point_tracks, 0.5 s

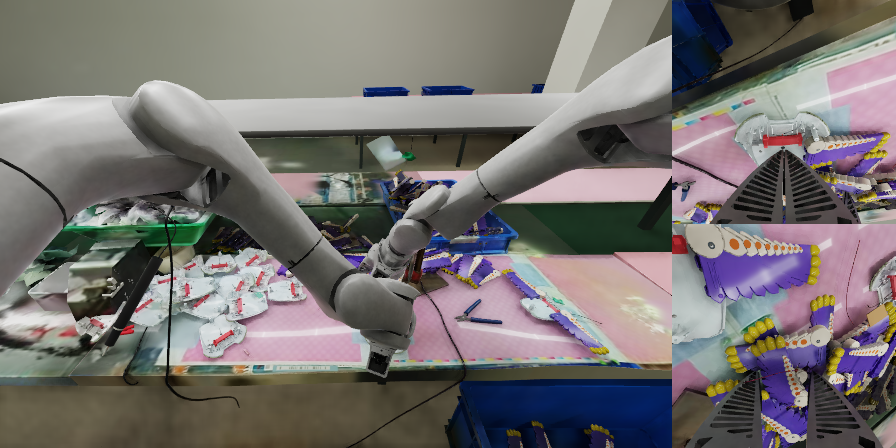R 102 172 813, -17 51 84, -84 -53 15, 65. L 133 253 683, 17 38 91, -94 -22 27, 0. Base. Camera 618, -2 -84 -54
0: (382.9, 266.1, 0.712)
1: (382.3, 289.3, 0.807)
2: (358.1, 273.4, 0.819)
10: (388.9, 322.2, 0.574)
11: (384.8, 323.1, 0.686)
12: (392.6, 325.7, 0.681)
base: (0.000, 0.000, 0.000)

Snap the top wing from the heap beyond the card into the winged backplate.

0: (383.2, 266.4, 0.711)
1: (375.0, 284.6, 0.810)
2: (366.1, 278.8, 0.815)
10: (388.2, 323.6, 0.575)
11: (384.1, 324.9, 0.687)
12: (391.9, 327.5, 0.681)
base: (0.000, 0.000, -0.001)
